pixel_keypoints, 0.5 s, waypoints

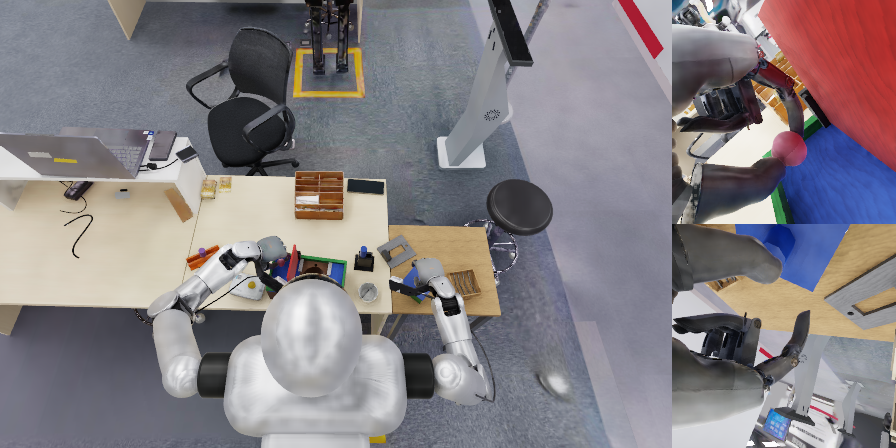R 284 175 1380, 1 34 94, -13 -93 34, 37, tips 47 121 108, 42 166 117, 15 109 55, -1 115 59, -24 114 57. L -198 136 1368, 0 34 94, -87 47 -17, 26, tips 41 -121 90, 44 -145 128, 17 -105 64, 1 -110 63, -23 -110 63. Camera 1402, 0 -48 -88

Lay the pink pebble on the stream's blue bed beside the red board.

R585561500580586499577559501t500500500i500499500l500500500 L441545511443560512448556508t500500500i500500500r500500500l500500500
